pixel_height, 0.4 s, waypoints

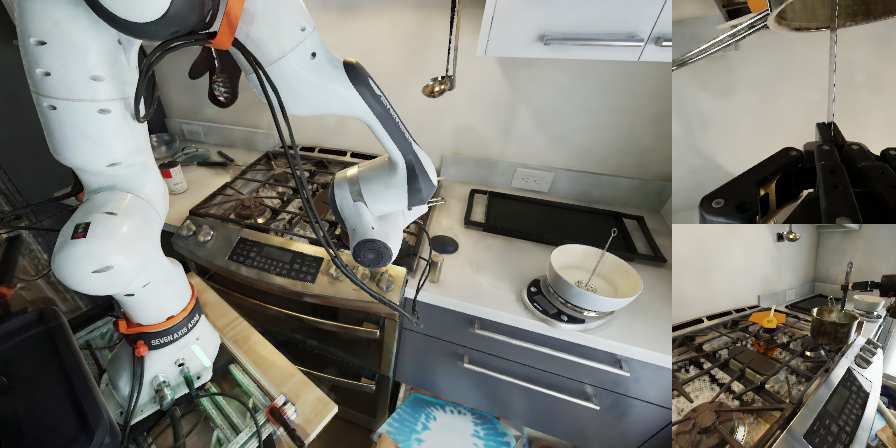R 131 425 738, 24 15 96, -95 -19 27, 3. Camera 661, -2 60 80, 100 3 0

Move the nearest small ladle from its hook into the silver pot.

R395185233501501498497
